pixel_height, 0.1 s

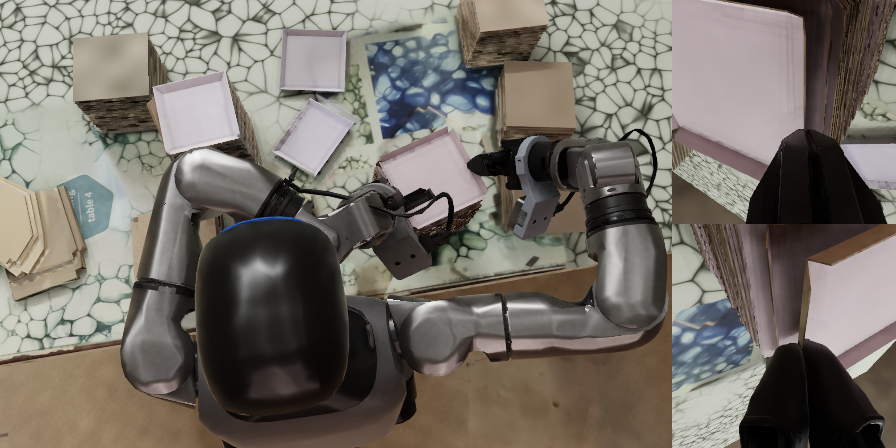R 184 797 287, -58 78 24, -80 -49 -34, 0. L 77 794 242, 31 85 42, -82 46 -33, 0. Camera 948, 0 97 25, 100 0 0

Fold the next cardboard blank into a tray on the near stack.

R475165146501499500499 L395197149500499501500
